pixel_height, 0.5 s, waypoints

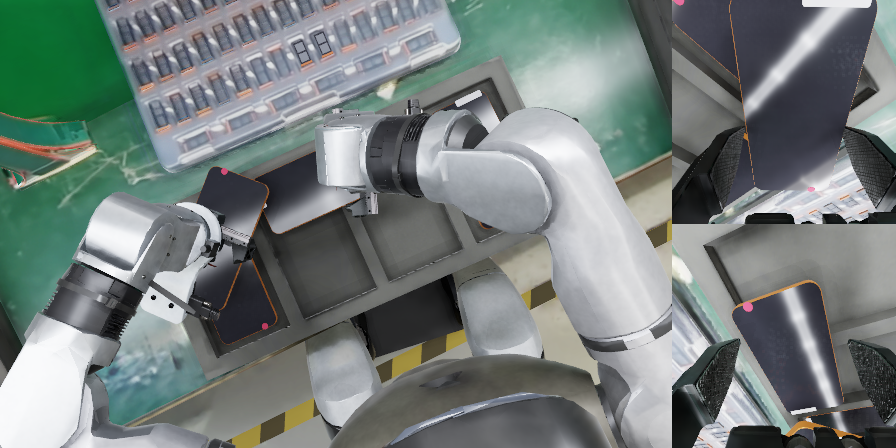R -15 676 92, 0 100 2, 7 2 -100, 81. L -181 669 10, 2 100 2, -93 1 37, 74. Camera 741, -6 100 4, 100 6 0

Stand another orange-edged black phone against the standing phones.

R427163065498572501501 L277227075501547500459
